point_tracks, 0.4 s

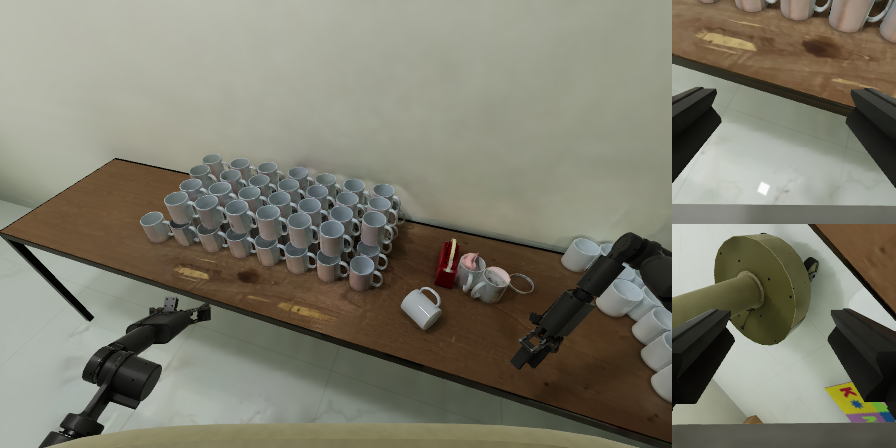R 446 331 759, -45 84 29, 79 23 57, 63. L -399 228 882, 0 -3 100, 100 -1 0, 77. Base. Camera 934, 0 -73 -68
0: (557.0, 325.4, 0.724)
1: (515.9, 363.8, 0.735)
2: (531.6, 363.2, 0.782)
10: (168.5, 321.4, 0.762)
11: (208.8, 306.7, 0.882)
12: (173.6, 307.0, 0.882)
base: (0.000, 0.000, 0.000)

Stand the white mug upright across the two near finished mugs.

0: (557.0, 325.3, 0.724)
1: (515.6, 363.7, 0.735)
2: (531.9, 363.1, 0.783)
10: (168.5, 321.4, 0.762)
11: (208.8, 306.7, 0.882)
12: (173.5, 307.0, 0.882)
base: (0.018, -0.007, 0.035)
